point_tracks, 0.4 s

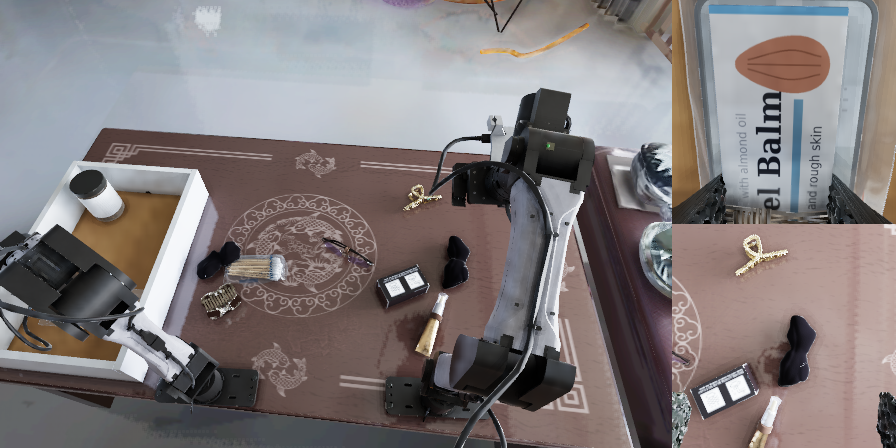R 259 -54 689, 4 8 100, 100 5 -5, 94. L -544 184 875, -15 54 83, 9 -83 55, 41. Camera 858, -1 -55 -83
0: (512.2, 180.0, 0.569)
1: (451.4, 191.5, 0.691)
2: (517.9, 194.4, 0.686)
10: (67.2, 284.9, 0.776)
11: (95.7, 294.4, 0.892)
12: (83.8, 320.4, 0.858)

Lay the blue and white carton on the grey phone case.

0: (512.2, 180.0, 0.569)
1: (451.3, 191.5, 0.691)
2: (517.8, 194.4, 0.686)
10: (68.1, 285.2, 0.778)
11: (98.2, 290.7, 0.900)
12: (82.2, 325.6, 0.854)
